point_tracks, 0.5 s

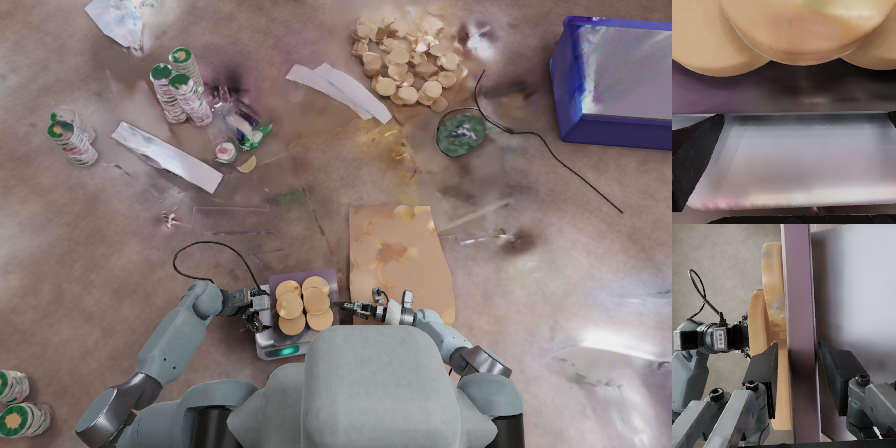R 4 263 1385, -98 -19 7, -1 40 92, 30. L -210 283 1377, 48 27 83, 15 91 -39, 101. Camera 1485, 1 -40 -92
0: (373.5, 312.2, 1.377)
1: (337.4, 303.0, 1.362)
2: (337.1, 306.5, 1.408)
10: (246.8, 307.2, 1.277)
11: (272.9, 330.1, 1.353)
12: (269.4, 293.1, 1.400)

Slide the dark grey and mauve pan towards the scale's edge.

0: (369.8, 311.4, 1.378)
1: (333.6, 302.3, 1.363)
2: (333.5, 305.8, 1.409)
10: (243.2, 307.2, 1.266)
11: (269.9, 330.3, 1.342)
12: (266.5, 292.9, 1.389)
